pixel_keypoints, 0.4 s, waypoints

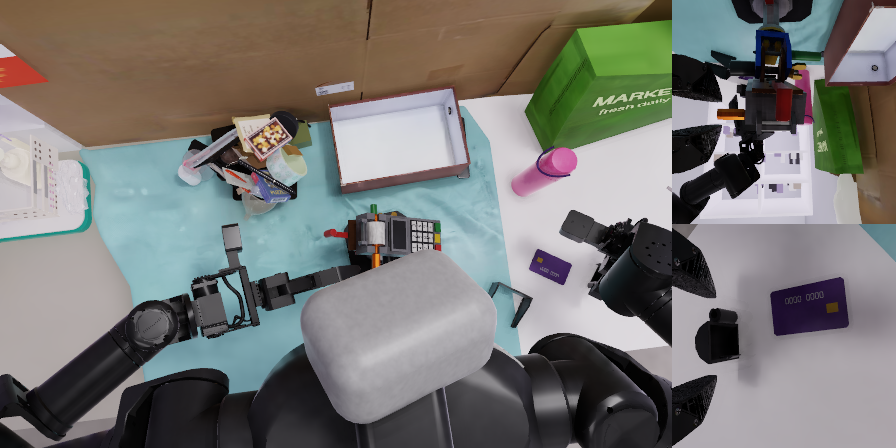R 578 107 1060, 23 28 93, 52 -85 13, 77. L 28 82 868, 94 -24 26, 22 -16 -96, 22. Camera 1116, 0 -16 -99

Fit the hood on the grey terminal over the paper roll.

R775561529751604526768551526 L451597500519568497513570503
